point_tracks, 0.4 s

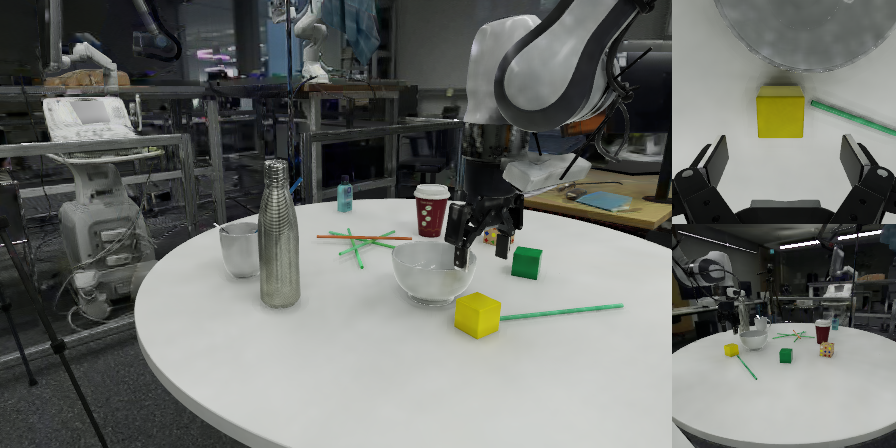R 223 62 684, 1 95 31, 84 -17 51, 88. Camera 363, 0 -96 -29
0: (489.2, 188.3, 0.647)
1: (456.5, 272.7, 0.657)
2: (504.3, 257.5, 0.711)

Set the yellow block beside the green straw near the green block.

0: (492.2, 184.2, 0.641)
1: (459.9, 269.7, 0.648)
2: (507.8, 255.6, 0.702)
